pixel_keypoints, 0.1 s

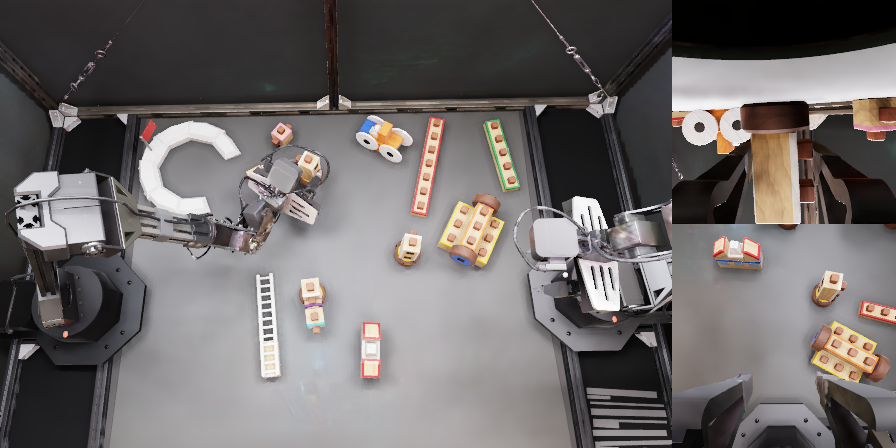R 295 67 702, -42 29 86, -2 -95 31, 51. L -57 -113 968, 48 -67 57, -85 -51 12, 41. Camera 925, -1 -31 -95

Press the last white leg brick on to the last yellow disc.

R775538500704605499696531501 L441472495470410491478418496
